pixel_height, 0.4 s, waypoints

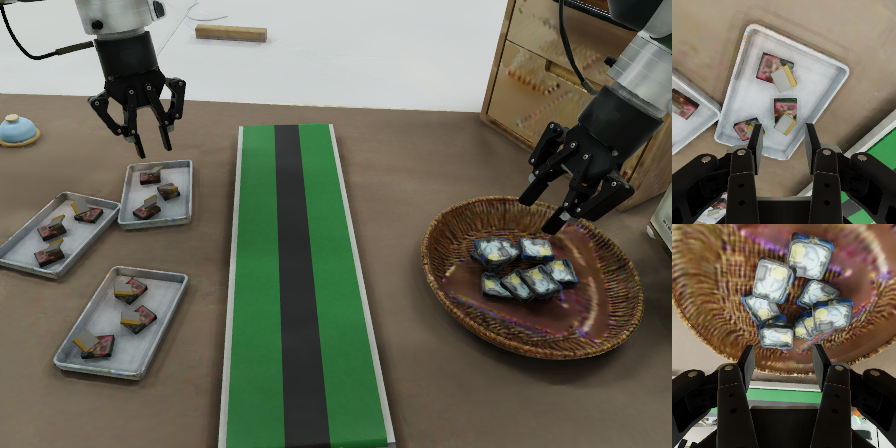R 269 406 499, -41 90 -10, 23 0 -97, 53. L -262 438 671, 13 97 -20, 82 1 57, 38. Camera 516, 2 66 75, 100 -3 0

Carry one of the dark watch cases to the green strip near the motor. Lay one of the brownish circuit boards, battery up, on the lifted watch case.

R505246050500500500499 L163182018500502499501
